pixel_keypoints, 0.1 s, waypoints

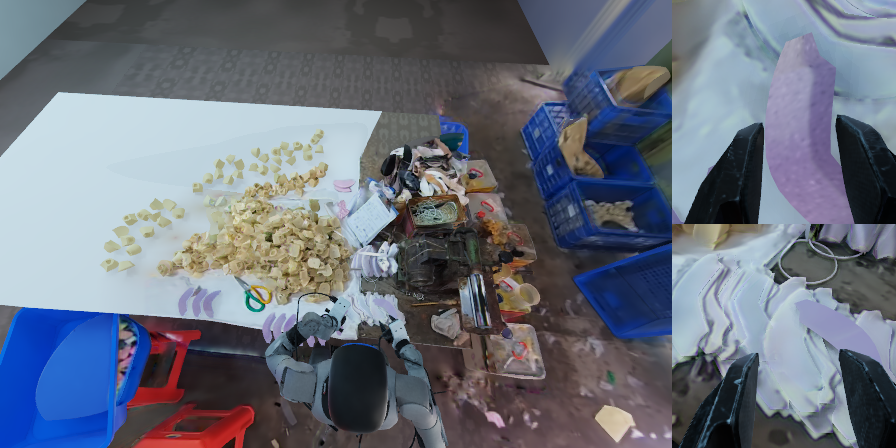R 186 362 985, -38 -47 80, 90 -39 20, 37. L 15 354 1014, 30 8 95, 82 49 -30, 31. Camera 1109, 0 -46 -89

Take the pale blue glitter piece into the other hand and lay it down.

R564682501540647504550637496 L496641498510632500502624496
